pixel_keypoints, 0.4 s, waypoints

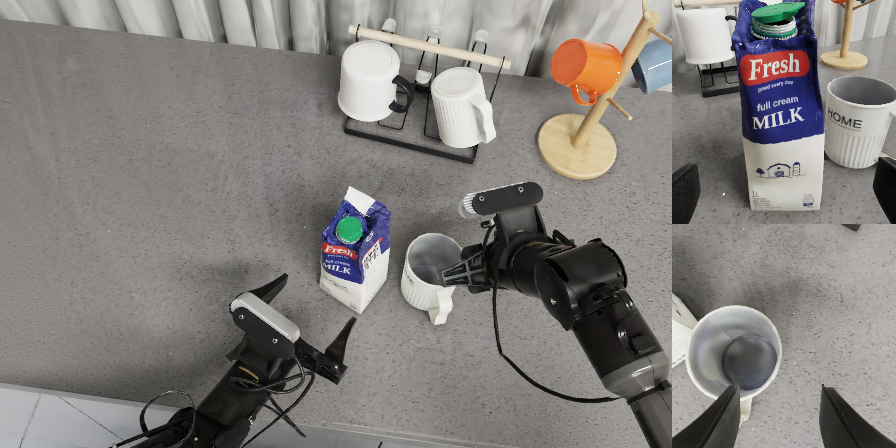R 186 40 782, -16 -4 99, 96 -22 14, 44. L -27 102 795, 54 -60 59, 83 49 -26, 98. Camera 866, 2 -49 -87

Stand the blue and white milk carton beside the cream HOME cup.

R694564500623558499675539500 L421726501520661502441584502
